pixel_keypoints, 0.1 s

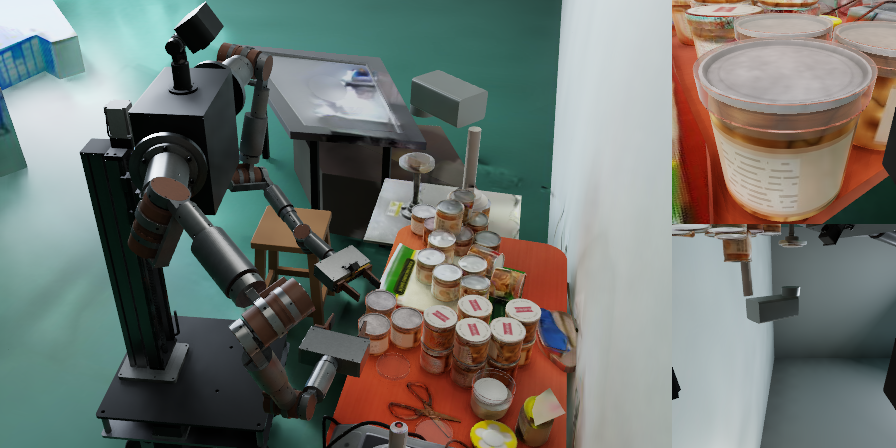R 28 240 1658, 31 -47 83, -95 -18 25, 71. L 85 184 1948, 66 55 -51, -75 37 -55, 72. Camera 1330, 0 -83 -56

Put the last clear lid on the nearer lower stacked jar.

R496697500531657499493643501 L501558499517606499541585499
